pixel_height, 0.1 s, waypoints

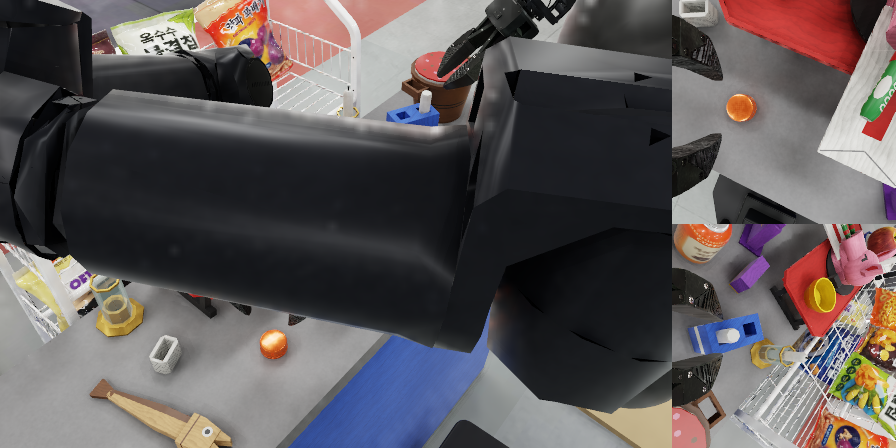R 190 565 918, -70 71 -12, -16 1 99, 35. L -87 647 472, 0 100 0, 96 0 -29, 60. Camera 726, 0 71 70, 100 0 0

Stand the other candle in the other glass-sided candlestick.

R437087146501500499501 L270316078501500500501
